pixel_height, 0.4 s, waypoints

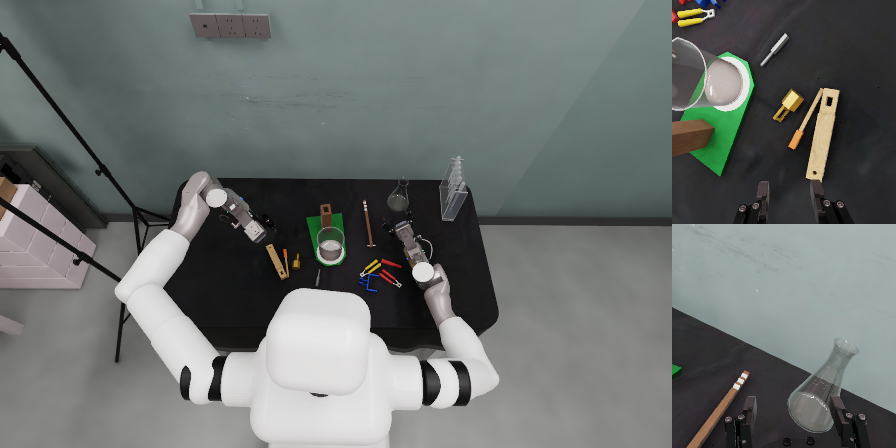R 230 1133 728, -29 12 95, 89 -32 31, 70. L -205 1095 625, 46 88 -6, -72 33 -61, 38. Camera 1243, 1 85 52, 100 -2 0

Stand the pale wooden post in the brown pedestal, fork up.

R395216110500500500499 L273253044487524537499
